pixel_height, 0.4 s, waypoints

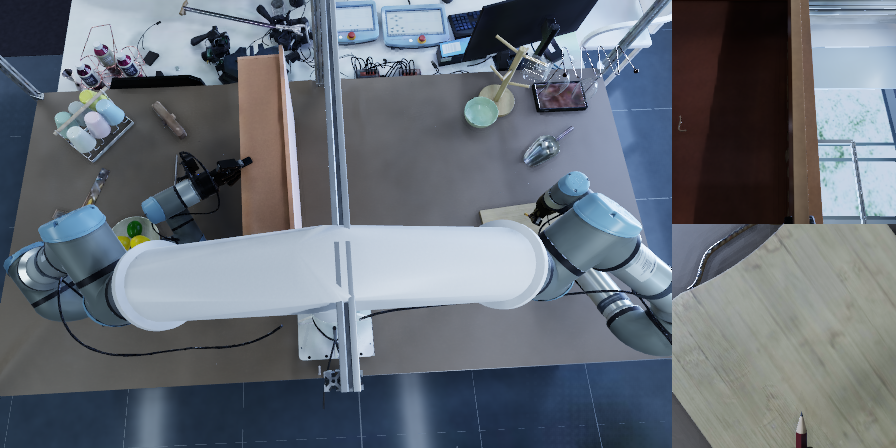R 718 1561 530, 1 100 -1, -46 0 -89, 6. L -269 1218 586, 86 1 51, 1 -100 0, 11. Camera 1633, 0 95 31, 100 0 0

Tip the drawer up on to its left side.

R533216071500500500494 L248162414500500500537
